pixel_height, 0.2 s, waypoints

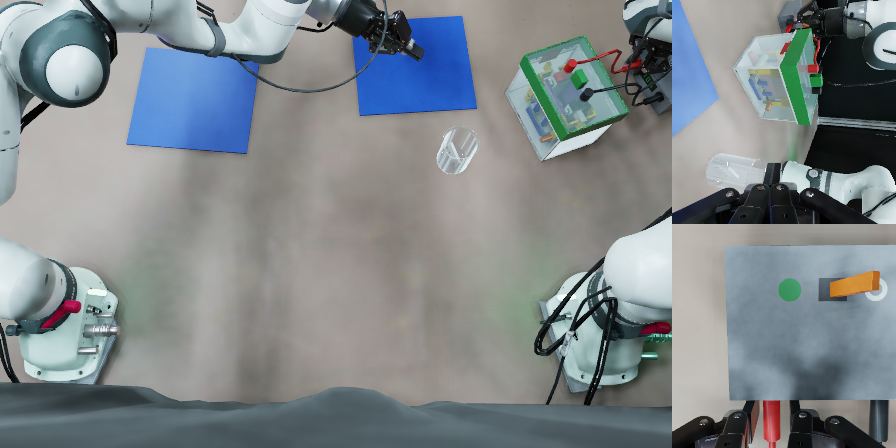R 689 1098 712, 3 100 1, 37 0 -93, 28. L 165 945 639, 87 36 -34, 34 -93 -12, 0. Camera 1146, 1 96 29, 100 -1 0

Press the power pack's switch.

R633065050500499500501 L416052201500500500501
